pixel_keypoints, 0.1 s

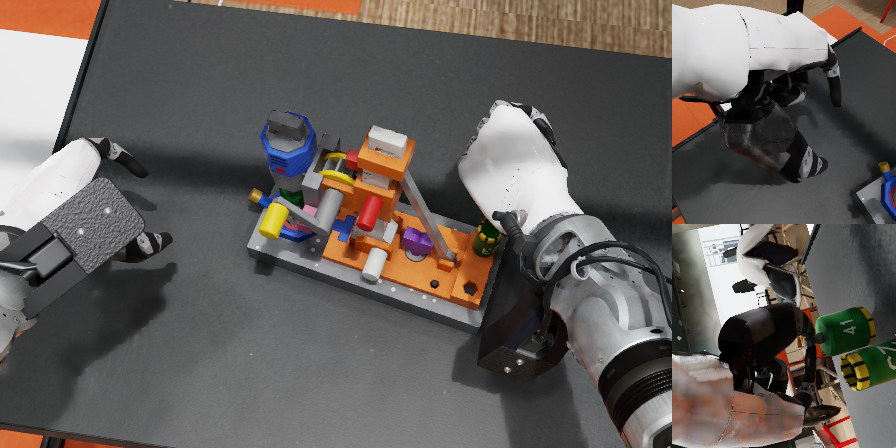R 173 -54 768, 44 -22 87, -79 -56 25, 10, tips 10 90 181, 0 116 179, -11 82 116, -28 85 117, -46 87 119. L -157 -16 705, 55 12 83, 39 84 -38, 59, tips 6 -65 187, -4 -142 183, -16 -84 118, -33 -83 117, -51 -87 118. Camera 765, 0 -41 -91

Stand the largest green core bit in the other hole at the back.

R652447498697419500679402497t500500500 L195438500331535499301413501t500500500i500500500m500500500
